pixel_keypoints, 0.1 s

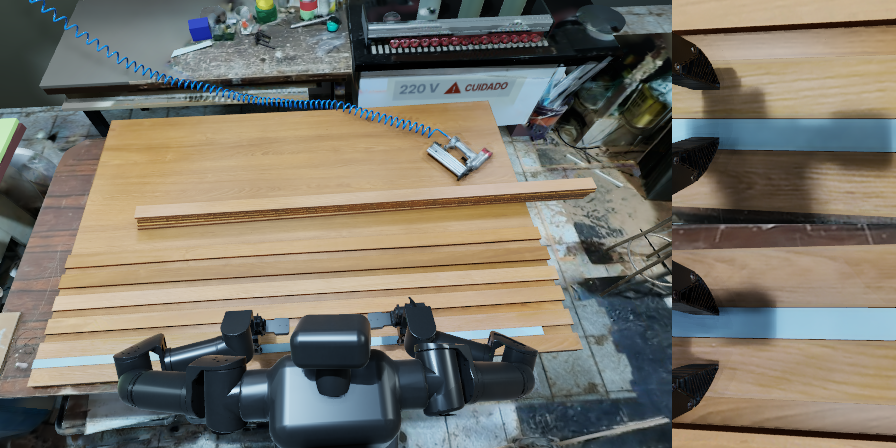R 226 389 1380, 0 50 86, -7 -86 50, 44. L -272 414 1365, 0 50 87, 6 87 -50, 43. Camera 1424, 0 -50 -87

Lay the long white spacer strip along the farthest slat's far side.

R568651498565677500563654496 L417666497423690499424668495
